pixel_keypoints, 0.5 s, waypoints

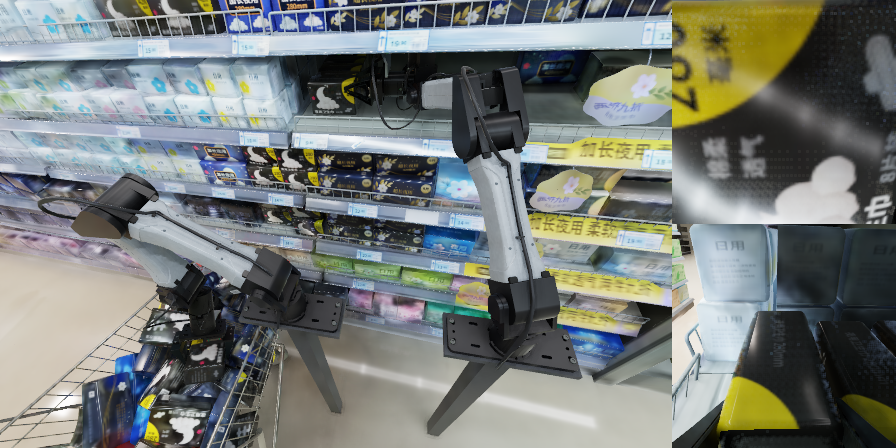R 41 -363 765, -96 -11 27, 26 -76 60, 47. L -336 347 766, -2 96 27, 97 -5 25, 97. Camera 404, -10 -67 -73

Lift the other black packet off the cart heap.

R562290498512303491520280503 L367638500386695492358702508
